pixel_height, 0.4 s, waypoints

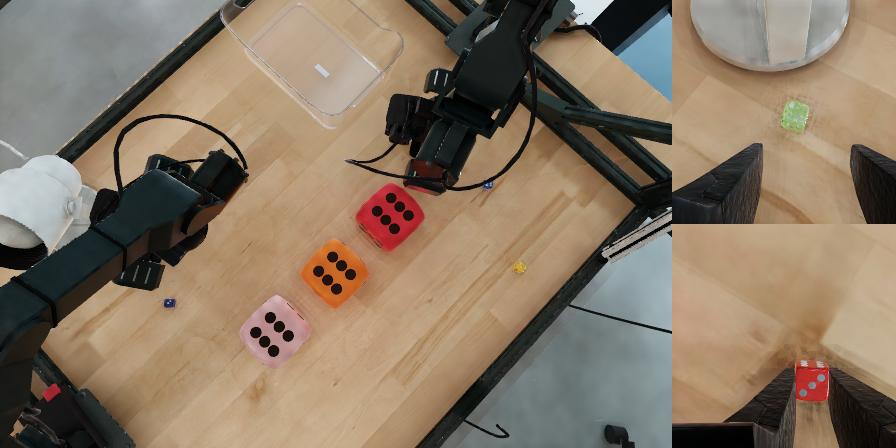R 138 688 235, -17 98 4, 23 0 97, 13. L -305 656 104, -65 74 16, 24 0 97, 37. Camera 705, 0 99 15, 100 0 0

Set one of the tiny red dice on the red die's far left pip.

R421144028498497500487 L140220049500499500499
